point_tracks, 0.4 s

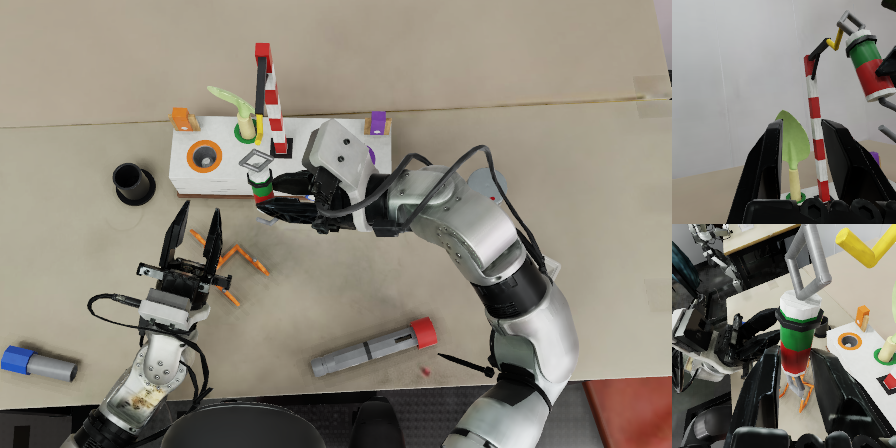R -65 -29 704, -93 -6 37, 27 -81 53, 21. L -145 -10 737, 27 -94 -21, 96 27 4, 28. Camera 924, 0 -29 -96
0: (383.8, 201.9, 0.659)
1: (265.8, 211.8, 0.693)
2: (278.4, 180.5, 0.715)
10: (176.0, 316.3, 0.762)
11: (222.4, 220.4, 0.738)
12: (178.8, 208.3, 0.736)

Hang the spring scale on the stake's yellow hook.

0: (385.3, 191.2, 0.654)
1: (268.0, 191.1, 0.689)
2: (274.1, 175.7, 0.700)
10: (176.2, 316.2, 0.762)
11: (223.1, 220.4, 0.738)
12: (178.4, 208.0, 0.736)
